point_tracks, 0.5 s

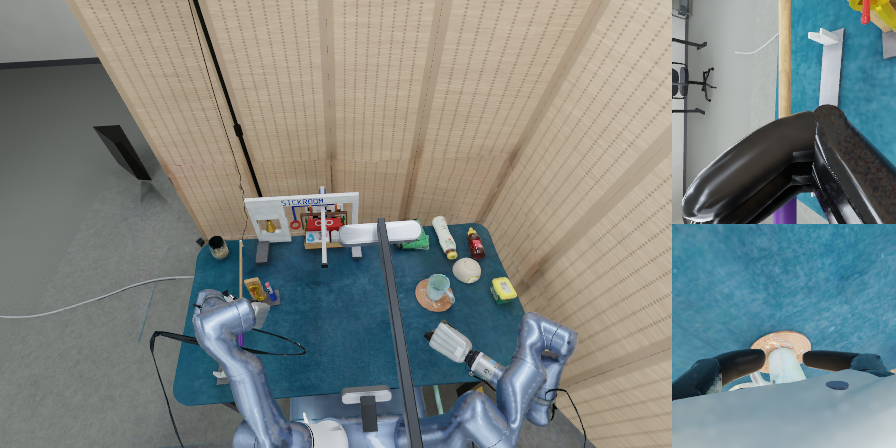R 333 365 1028, 0 23 97, -90 -42 10, 28, tips -6 96 116, -23 116 144, -25 79 89, -39 79 74, -58 82 68. L -326 311 1084, -74 26 62, 67 36 65, 17, tips 2 98 117, 24 114 142, 24 77 86, 39 75 74, 56 75 66. Camera 1249, -3 -62 -79
0: (452.0, 341.4, 0.912)
1: (445.9, 340.1, 1.026)
2: (432.1, 333.4, 1.031)
3: (-0.006, 0.096, 0.116)
4: (-0.023, 0.116, 0.144)
5: (-0.025, 0.079, 0.089)
6: (-0.039, 0.079, 0.074)
7: (-0.058, 0.082, 0.068)
10: (261.7, 311.9, 1.010)
11: (245.4, 315.9, 1.097)
12: (235.9, 314.0, 1.072)
13: (0.002, 0.098, 0.117)
14: (0.024, 0.114, 0.142)
15: (0.024, 0.077, 0.086)
16: (0.039, 0.075, 0.074)
17: (0.056, 0.075, 0.066)

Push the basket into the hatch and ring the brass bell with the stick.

0: (452.0, 341.4, 0.912)
1: (446.4, 340.4, 1.026)
2: (431.5, 333.1, 1.031)
3: (-0.006, 0.096, 0.115)
10: (247.5, 326.4, 1.021)
11: (230.9, 327.7, 1.105)
12: (225.7, 326.8, 1.092)
14: (0.024, 0.113, 0.142)
